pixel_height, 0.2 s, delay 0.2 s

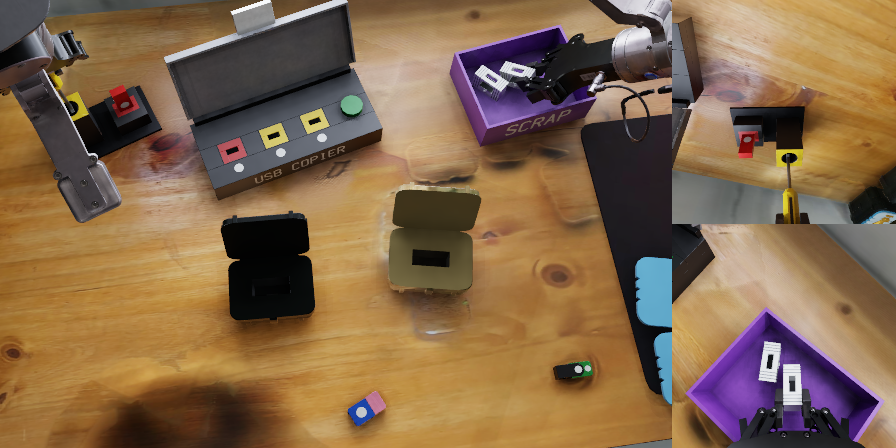R 239 772 488, -52 79 32, 54 1 84, 17. L -302 657 422, -22 89 40, -87 0 -49, 16. Camera 812, 0 93 36, 100 0 0

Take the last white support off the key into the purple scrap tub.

R532076040500500500484 L048077142500500500484
